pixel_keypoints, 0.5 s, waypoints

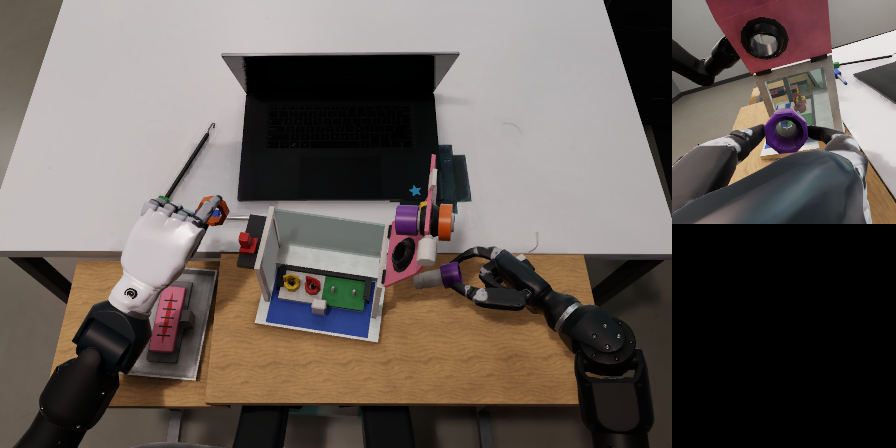R 176 76 820, -99 4 11, 5 -72 69, 34, tips 10 90 163, 11 145 178, -5 101 117, -19 108 113, -38 117 110. L -176 -14 781, 38 -44 82, 48 -66 -58, 40, tips 10 98 159, 11 161 162, 26 112 111, 34 109 111, 57 108 108. Camera 880, 0 -47 -88

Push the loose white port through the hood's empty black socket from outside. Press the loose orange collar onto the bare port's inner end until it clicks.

R689597536616582510614567483t500500500 L332485476407441484404459453i500500500
